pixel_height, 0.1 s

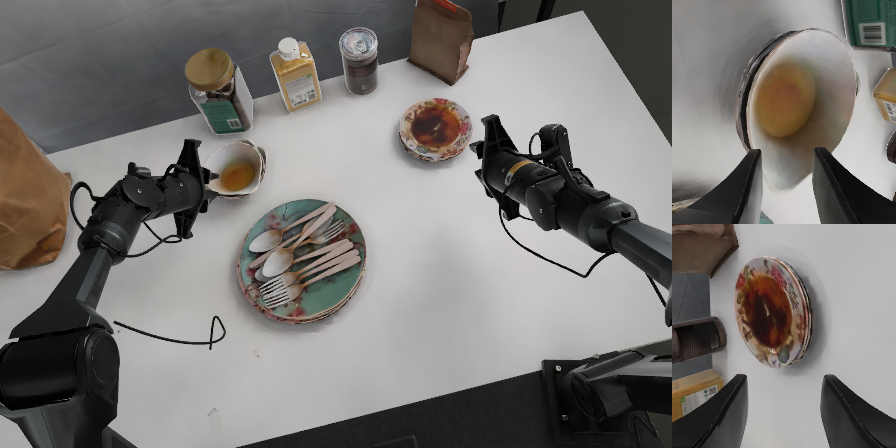R 148 703 438, -25 66 70, 23 75 -62, 40. L -314 725 438, 19 78 59, 25 -62 74, 25. Camera 838, -11 90 43, 99 12 0

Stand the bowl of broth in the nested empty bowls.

R481159135500500500501 L202196144504498501501
